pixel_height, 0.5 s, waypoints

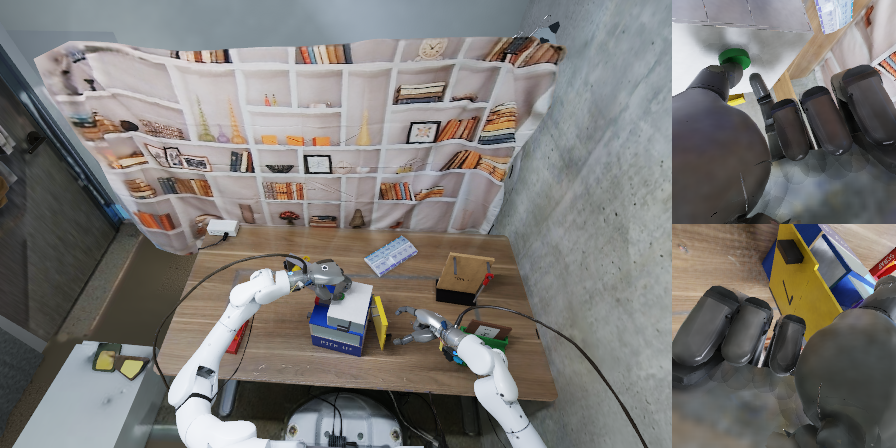R 193 1074 457, -64 77 -4, -19 -21 -96, 93, tips -71 -102 236, -71 -214 237, -21 -135 138, -1 -137 134, 13 -143 127. L 11 1042 573, 35 94 1, 62 -24 74, 8, tips -58 157 213, -58 174 214, -33 154 123, -15 157 118, 1 164 112. Camera 1343, -1 77 64, 100 1 0

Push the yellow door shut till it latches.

R385336267499490522502t500499500i500500500 L320279335484478483499
